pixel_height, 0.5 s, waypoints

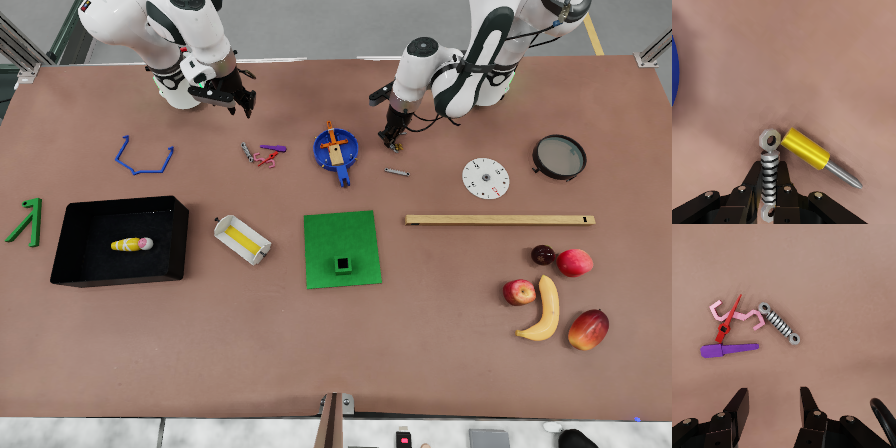R -302 790 643, 0 100 0, -97 0 24, 47. L 167 921 618, -8 99 -7, 77 11 63, 15. Camera 939, -1 94 33, 100 2 0

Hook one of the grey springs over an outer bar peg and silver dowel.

R241112149500500500501 L380132080507516478485
